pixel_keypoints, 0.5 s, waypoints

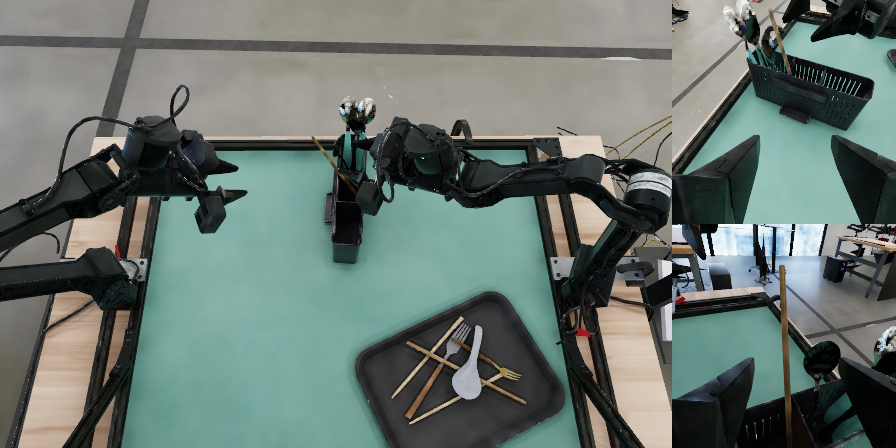R 30 -125 963, -84 -25 48, 42 -86 30, 60. L -182 -77 913, 76 -3 65, 38 83 -40, 50. Camera 1016, -1 -42 -91

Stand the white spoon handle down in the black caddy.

R598412441526426441547361448 L337435500407463499395413501
